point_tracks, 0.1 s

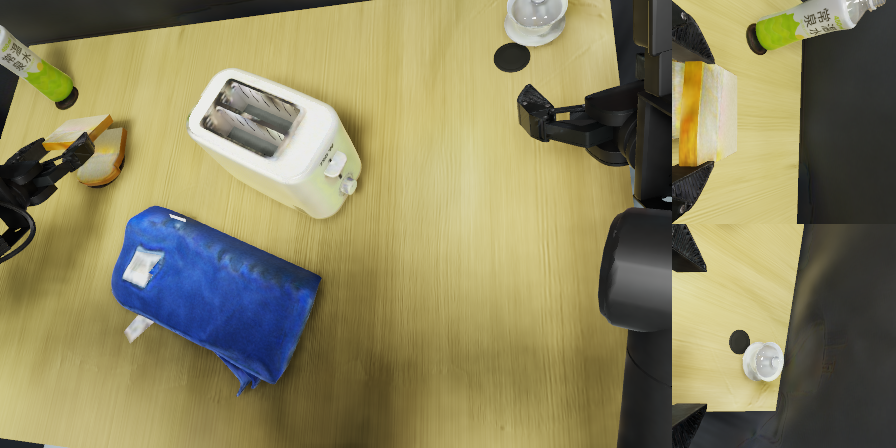R 269 -165 522, 0 -56 83, 96 -24 -16, 108. L -468 -147 833, 13 -65 75, 97 -7 -23, 86. Camera 712, -25 -30 -92
0: (638.7, 113.4, 0.422)
1: (521.5, 90.5, 0.532)
2: (643.1, 56.3, 0.511)
10: (26.0, 179.7, 0.743)
11: (94.4, 136.7, 0.821)
12: (43.5, 143.3, 0.845)

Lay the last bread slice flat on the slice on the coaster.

10: (27.5, 183.5, 0.752)
11: (93.2, 140.0, 0.830)
12: (44.8, 146.7, 0.854)
